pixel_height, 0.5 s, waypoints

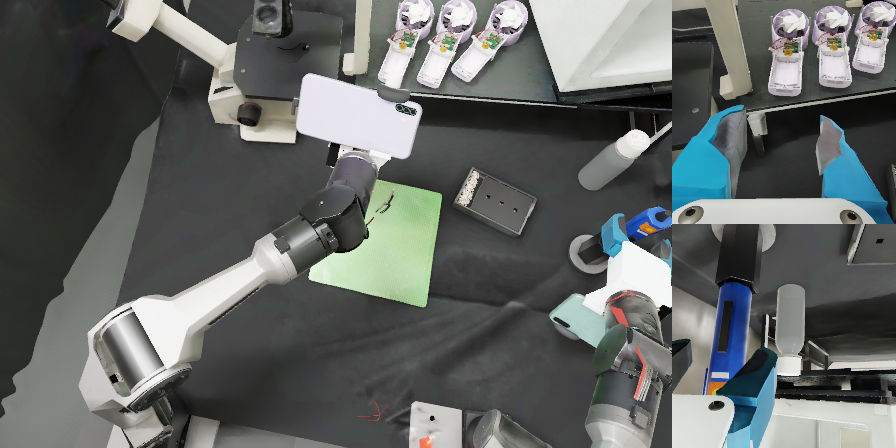R 474 714 231, 43 61 67, -85 2 53, 61. L 75 680 446, 26 48 84, 96 -1 -29, 51. Camera 881, 0 94 33, 100 0 0

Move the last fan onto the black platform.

R634250179495499502501 L380103201500500500499
